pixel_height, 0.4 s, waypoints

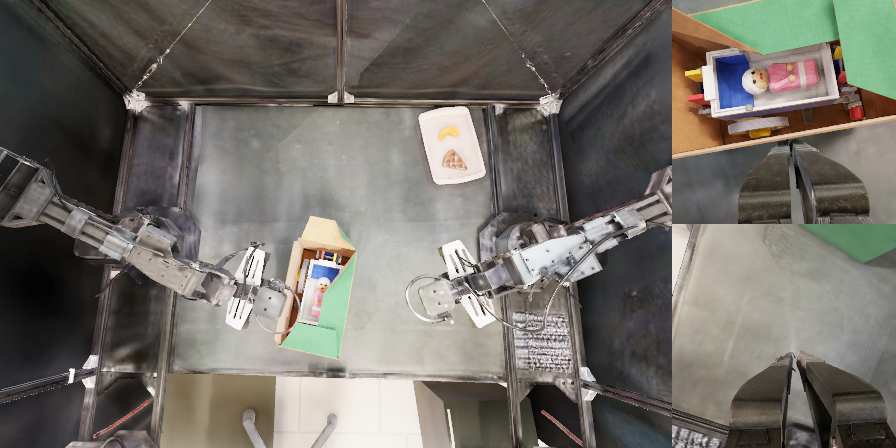R 199 757 29, -31 94 -12, -35 0 94, 0. L -123 801 28, 53 84 -8, -30 10 -95, 0. Camera 987, -1 98 21, 100 1 0

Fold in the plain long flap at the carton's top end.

R438290230500500500500 L306297157502498525500
